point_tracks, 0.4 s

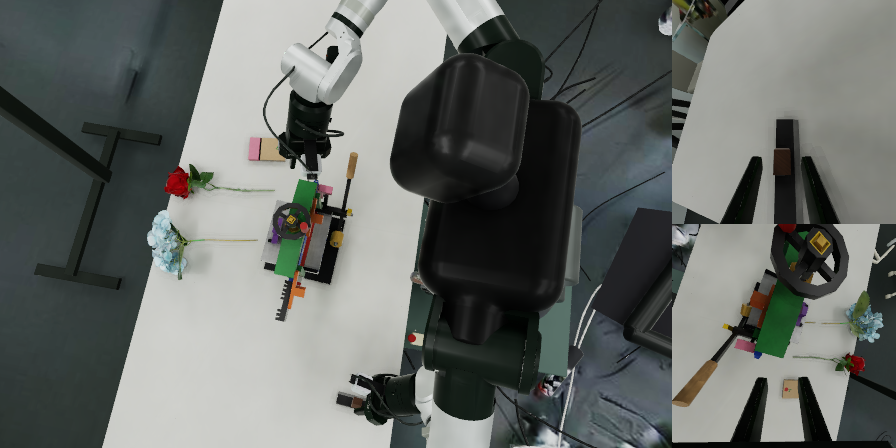R -80 -145 1027, -17 58 80, -97 4 -24, 30. L 68 456 1132, -69 36 63, 22 -73 65, 40. Camera 1250, 0 -22 -97
0: (307.8, 122.3, 0.931)
1: (312.3, 161.7, 1.033)
2: (290.8, 161.9, 1.021)
10: (399.3, 396.6, 1.057)
11: (364.7, 390.6, 1.152)
12: (360.6, 413.6, 1.113)

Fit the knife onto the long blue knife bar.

0: (307.7, 122.3, 0.931)
1: (312.5, 161.6, 1.033)
2: (290.5, 161.8, 1.021)
10: (396.3, 396.4, 1.062)
11: (360.8, 397.9, 1.144)
12: (359.4, 405.6, 1.131)
